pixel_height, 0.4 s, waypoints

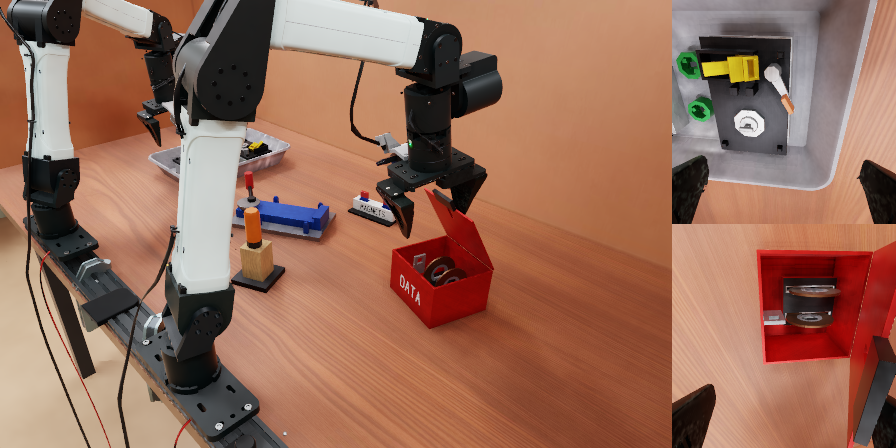R 140 346 624, 15 99 6, 90 -16 42, 91. L -383 403 1138, 3 99 10, -71 10 -69, 90. Camera 521, 0 50 87, 100 0 0

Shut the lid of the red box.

R410256125498500507499 L177134119500500500501
